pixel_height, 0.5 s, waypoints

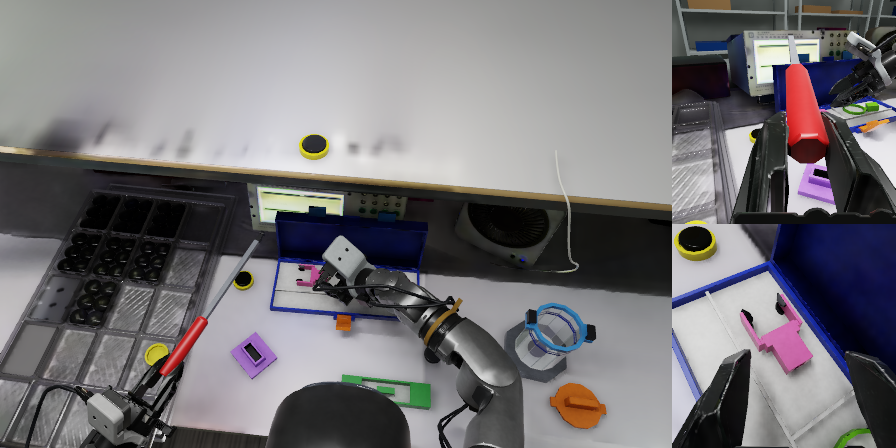R -3 762 427, -58 62 52, 60 -10 79, 53. L -228 669 223, 48 -10 87, 88 -2 -48, 18. Camera 820, 1 82 58, 100 -1 0

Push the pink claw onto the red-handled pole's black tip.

R324277022500500500484 L172365151501499500482
